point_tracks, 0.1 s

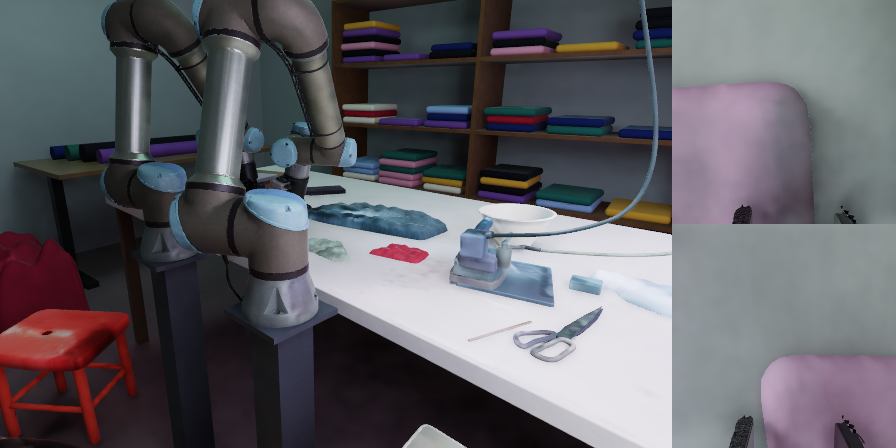R -153 2 1400, -21 88 42, -80 -40 45, 44. L -280 -39 1534, 20 97 12, -73 7 69, 44. Camera 432, 0 -96 -29
0: (294.0, 189.9, 1.350)
1: (295.2, 228.7, 1.386)
2: (280.1, 220.5, 1.415)
10: (247.6, 178.8, 1.521)
11: (249.9, 213.6, 1.556)
12: (261.0, 212.0, 1.512)

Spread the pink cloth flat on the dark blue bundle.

0: (294.0, 190.8, 1.351)
1: (295.1, 229.6, 1.386)
2: (280.2, 221.5, 1.415)
10: (247.8, 179.6, 1.522)
11: (250.0, 214.4, 1.557)
12: (261.1, 212.8, 1.513)
